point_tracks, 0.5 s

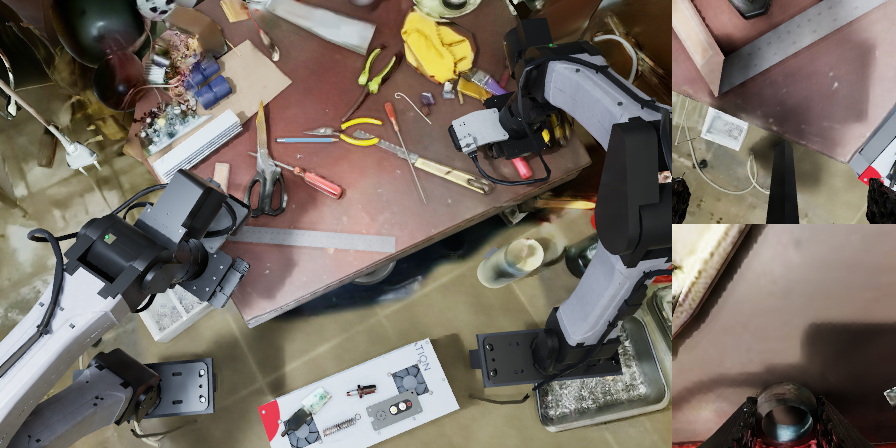R 268 -130 944, -6 28 96, -29 -92 25, 29. L -176 50 786, 11 8 99, 83 54 -13, 86. Camera 898, 0 -25 -97
0: (524.0, 112.8, 0.829)
1: (501.8, 159.7, 0.938)
2: (491.1, 133.5, 0.950)
10: (176.3, 258.7, 0.667)
11: (240.6, 280.9, 0.779)
12: (179.3, 239.5, 0.793)

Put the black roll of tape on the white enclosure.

0: (510.0, 167.7, 0.742)
1: (493.1, 207.4, 0.853)
2: (473.9, 190.6, 0.860)
10: (176.3, 258.7, 0.667)
11: (240.8, 281.1, 0.779)
12: (179.0, 239.3, 0.793)
